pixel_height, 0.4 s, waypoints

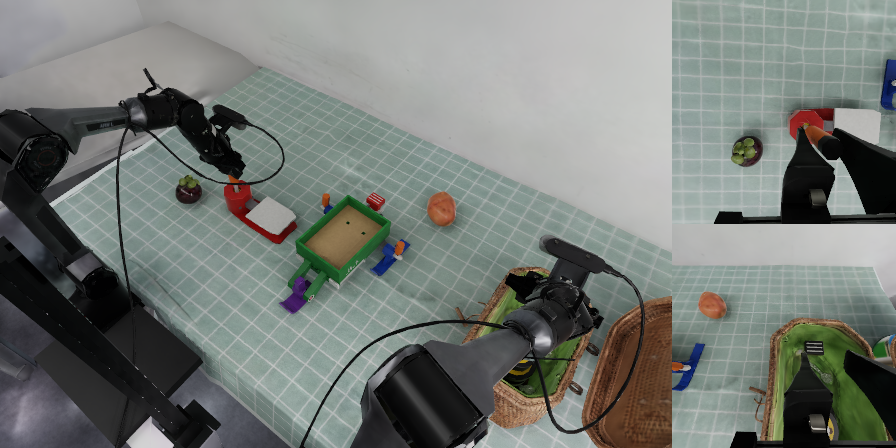R 359 668 370, 38 77 52, 82 -2 -56, 48. L -241 703 714, 19 95 26, 81 0 -59, 37. Camera 826, 0 79 62, 100 1 0

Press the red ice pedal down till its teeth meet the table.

R496246189476429472478 L231169124501499500501
